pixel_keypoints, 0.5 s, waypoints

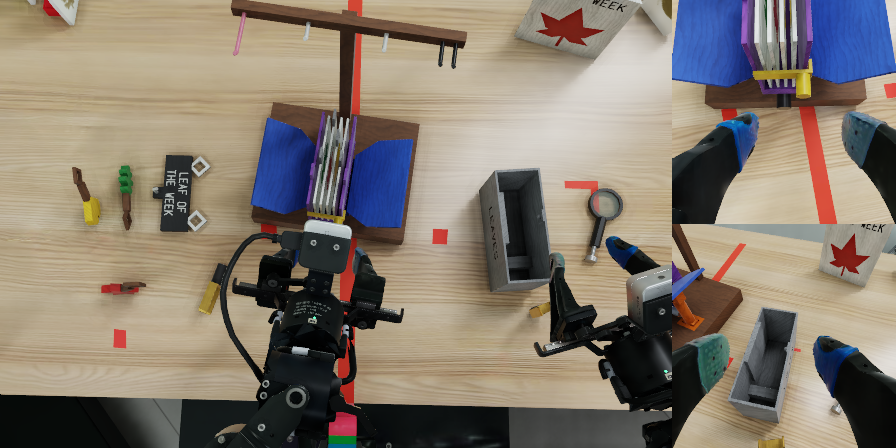R 242 26 642, -25 -79 55, 96 -26 7, 51. L -8 29 706, 12 -56 82, 98 17 -2, 54. Camera 822, 0 -22 -98

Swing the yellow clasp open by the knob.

R809707500710555500782525500 L484648487535547493462530495
